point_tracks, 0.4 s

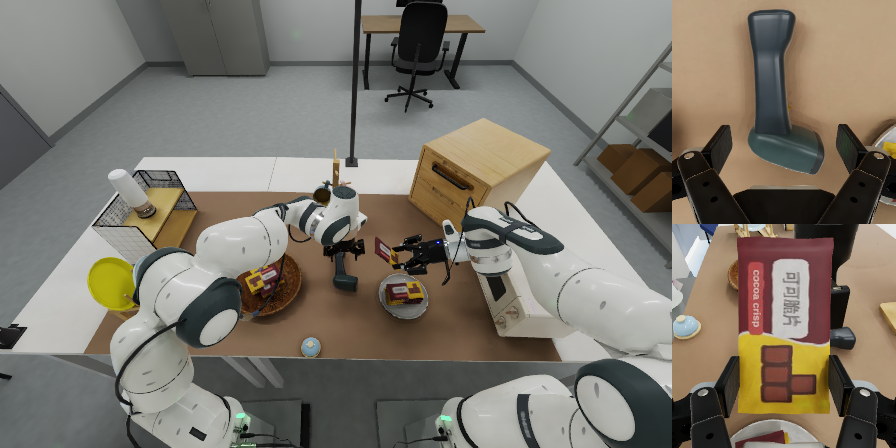R 194 114 898, -89 22 40, 12 -73 67, 66. L 30 135 1029, 2 66 75, 100 -4 1, 87. Camera 964, -1 -65 -76
0: (431.8, 251.9, 0.850)
1: (394.8, 269.2, 0.869)
2: (394.2, 248.1, 0.927)
10: (344.0, 240.2, 0.939)
11: (358.1, 259.0, 1.029)
12: (329.9, 260.3, 1.028)

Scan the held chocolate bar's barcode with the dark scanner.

0: (432.9, 254.0, 0.848)
1: (395.1, 264.7, 0.880)
2: (395.0, 253.1, 0.910)
10: (342.9, 238.8, 0.939)
11: (356.0, 257.6, 1.032)
12: (327.8, 259.0, 1.026)
